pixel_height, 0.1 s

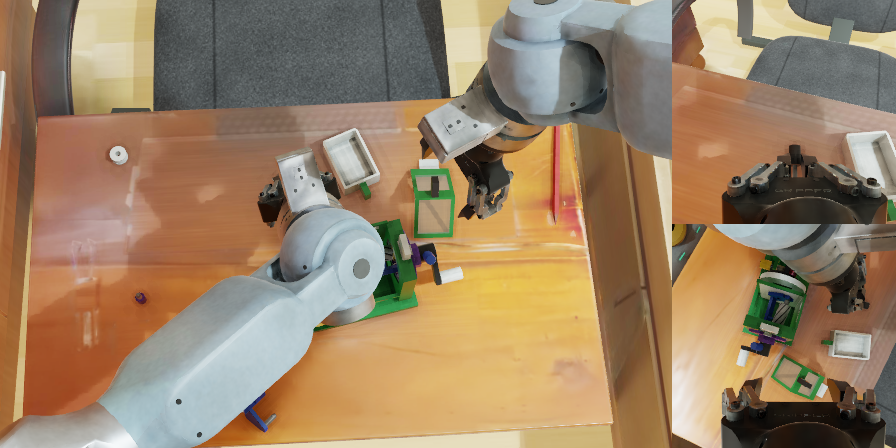R 115 943 350, -17 99 1, -50 -9 86, 72. L -62 1088 416, -20 79 58, 95 0 32, 13. Camera 1099, 0 95 31, 100 0 0

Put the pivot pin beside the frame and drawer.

R444185156500500500499 L284176010500500501487
